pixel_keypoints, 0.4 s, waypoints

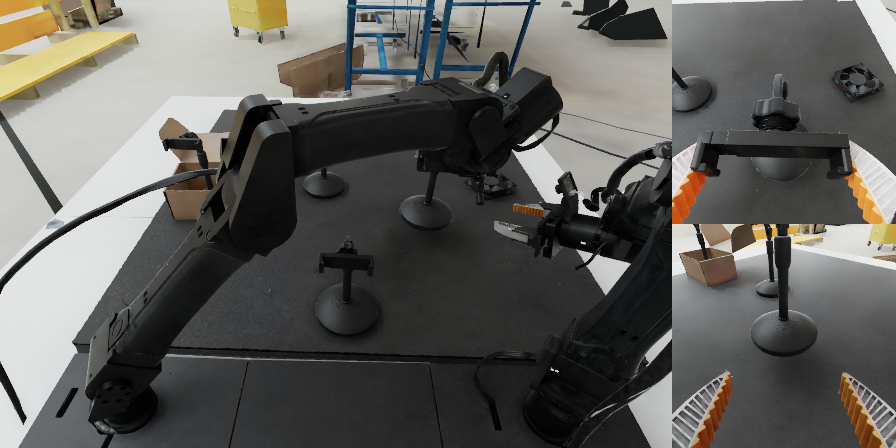R 318 -12 656, -67 -23 71, 72 -44 54, 70. L 191 -122 626, 5 -17 98, 100 7 -4, 73. Camera 561, 0 -76 -65

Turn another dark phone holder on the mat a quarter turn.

R688452570612483524620447539 L553426452570423461523421460
